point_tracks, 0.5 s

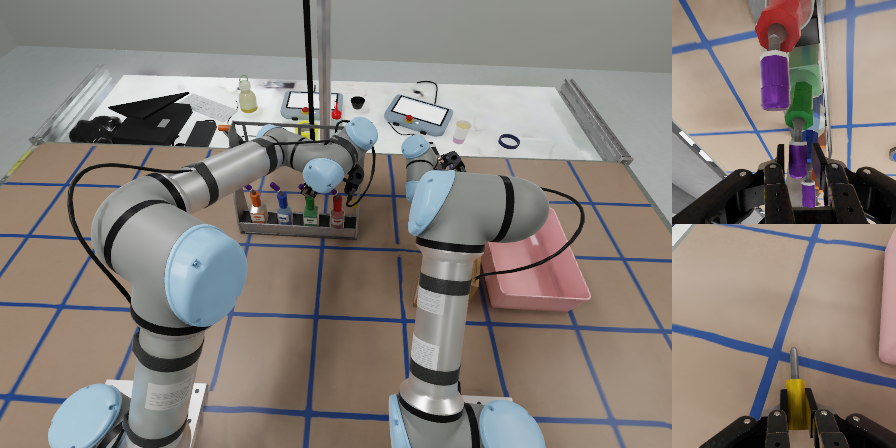R 394 -93 1242, 54 41 73, 25 76 -61, 18. L -86 -105 1042, -47 33 82, -28 83 -49, 28. Camera 949, 1 -63 -78
0: (437.2, 180.1, 1.154)
1: (446.2, 193.5, 1.254)
2: (451.0, 201.2, 1.230)
10: (324.5, 169.8, 0.943)
11: (303.9, 194.7, 1.030)
12: (309.1, 182.0, 1.053)

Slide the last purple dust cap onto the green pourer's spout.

0: (437.1, 180.2, 1.154)
1: (447.4, 195.3, 1.248)
2: (449.9, 199.4, 1.236)
10: (326.8, 161.8, 0.916)
11: (305.4, 188.1, 1.003)
12: (310.7, 175.1, 1.027)
